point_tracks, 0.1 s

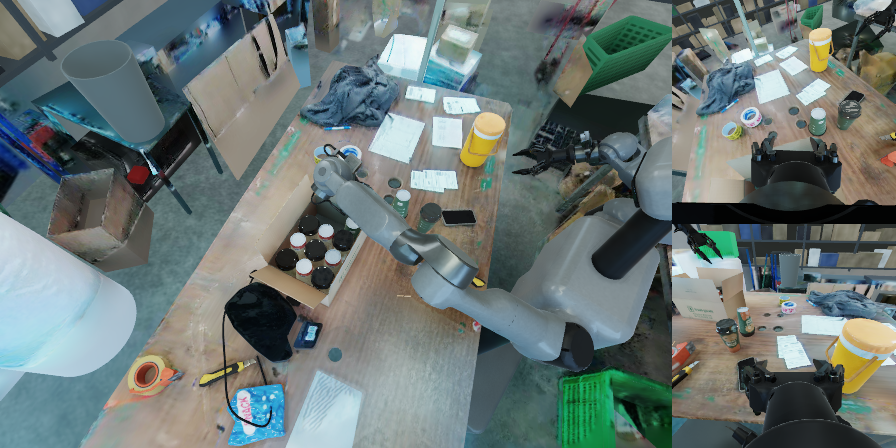R 693 -235 1248, -79 7 62, 29 -84 46, 89. L 87 -140 1074, 34 -11 93, 73 65 -20, 72. Camera 1186, 0 -51 -86
0: (550.8, 157.6, 1.174)
1: (513.5, 174.4, 1.223)
2: (514.4, 153.2, 1.273)
10: (351.3, 181.7, 0.962)
11: (372.3, 191.0, 1.065)
12: (351.8, 173.8, 1.083)

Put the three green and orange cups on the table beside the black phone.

10: (345.9, 192.4, 1.017)
11: (364.7, 207.7, 1.116)
12: (348.1, 189.2, 1.143)
